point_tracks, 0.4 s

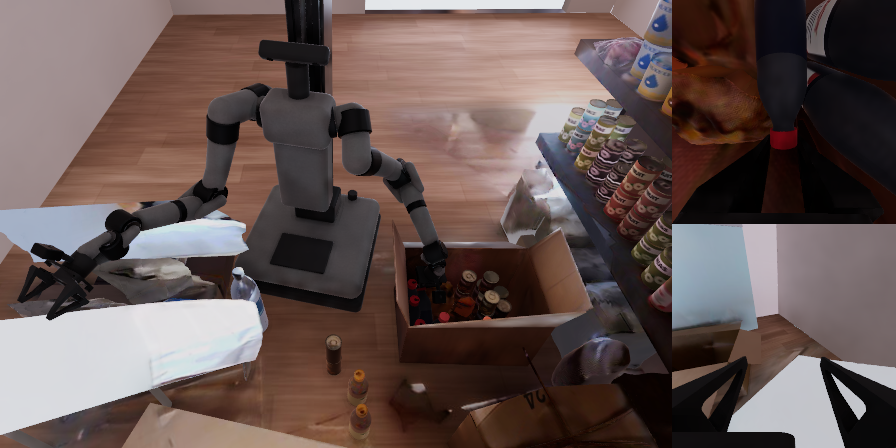R -640 176 856, -46 72 -52, -89 -34 31, 89. L 315 225 1459, -21 57 80, -97 1 -25, 32. Base. Camera 1347, 0 -68 -74
0: (82.0, 262.7, 0.918)
1: (55.1, 316.4, 0.839)
2: (21.7, 295.9, 0.873)
10: (435.3, 269.8, 1.364)
11: (415.6, 285.7, 1.453)
12: (428.5, 285.1, 1.466)
base: (0.000, 0.000, 0.000)

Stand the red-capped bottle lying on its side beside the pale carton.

0: (82.0, 262.7, 0.918)
1: (55.1, 316.4, 0.839)
2: (21.7, 296.0, 0.873)
10: (437.2, 264.9, 1.324)
11: (421.6, 285.8, 1.408)
12: (434.6, 285.1, 1.414)
